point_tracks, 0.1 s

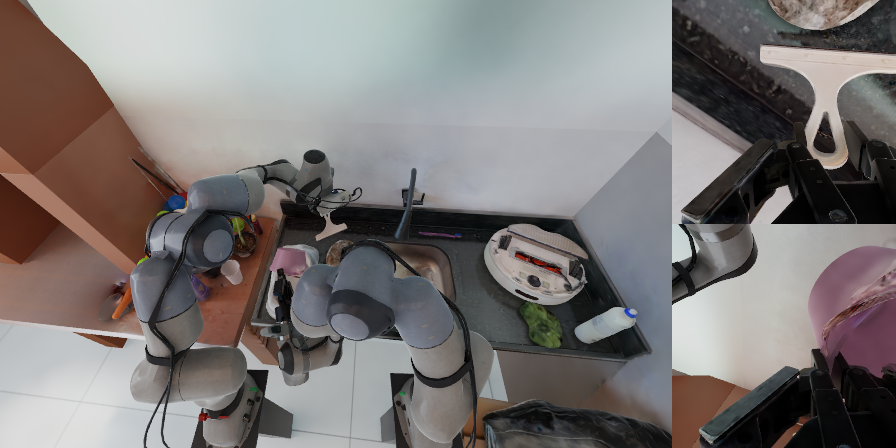R -192 169 972, -21 -91 35, 18 32 93, 9. L -39 -54 1179, 8 47 88, -84 50 -19, 35. Camera 1058, -3 -63 -78
0: (286.2, 307.4, 0.930)
1: (279.6, 271.8, 0.958)
2: (282.6, 273.1, 0.986)
10: (323.2, 195.5, 1.074)
11: (321.2, 214.5, 1.174)
12: (332.2, 208.1, 1.185)

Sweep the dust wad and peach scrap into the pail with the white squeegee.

0: (288.2, 302.7, 0.916)
1: (285.7, 267.2, 0.964)
2: (287.2, 269.1, 0.981)
10: (323.2, 195.5, 1.074)
11: (324.7, 212.5, 1.177)
12: (328.7, 210.1, 1.181)
